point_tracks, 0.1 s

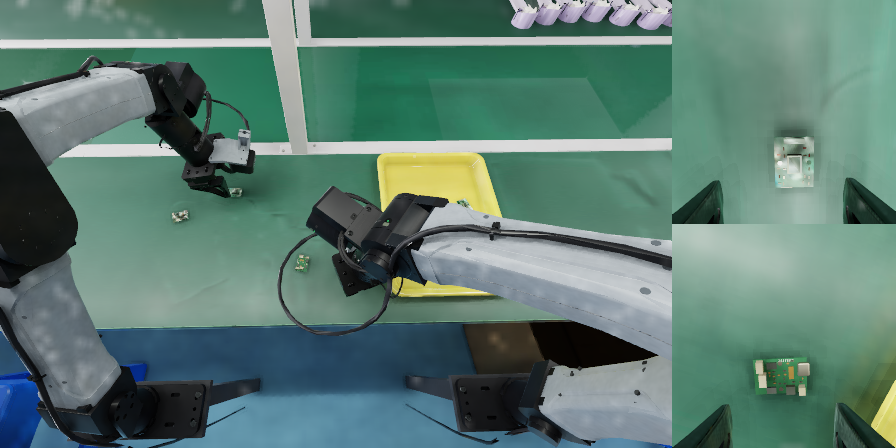R 45 86 521, -7 29 96, 93 -33 17, 50. L -236 -94 618, 22 43 88, -1 90 -43, 61. Camera 552, 1 -45 -89
0: (373.6, 260.3, 0.406)
1: (343.2, 278.1, 0.515)
2: (378.1, 264.4, 0.526)
10: (190.6, 143.4, 0.513)
11: (224.1, 196.6, 0.601)
12: (230.6, 165.7, 0.636)

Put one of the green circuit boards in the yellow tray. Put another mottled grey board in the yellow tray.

0: (375.0, 258.0, 0.392)
1: (341.6, 273.9, 0.502)
2: (378.0, 260.5, 0.513)
10: (191.5, 148.7, 0.523)
11: (224.3, 200.8, 0.610)
12: (230.9, 170.1, 0.646)
